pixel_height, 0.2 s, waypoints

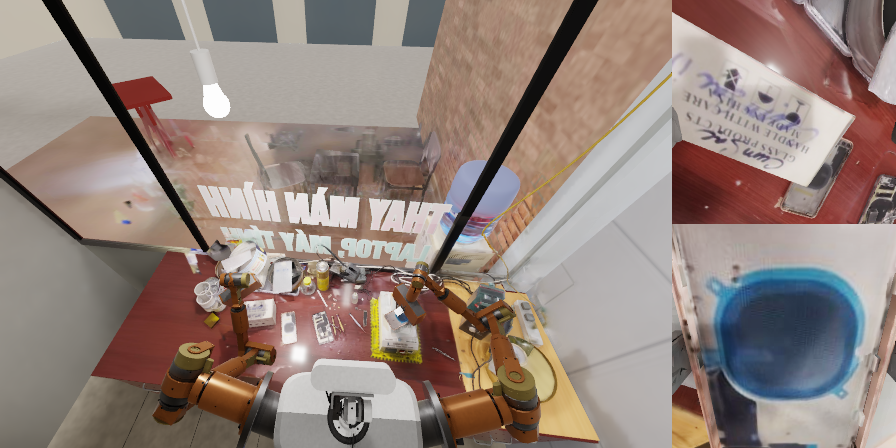R 319 1126 471, 1 100 -1, -43 2 90, 77. L -390 1103 549, 4 97 26, 80 -18 57, 84. Camera 1312, 1 74 67, 100 -1 0

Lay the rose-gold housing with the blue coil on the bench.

R399314223501508500485 L250295209500500500499
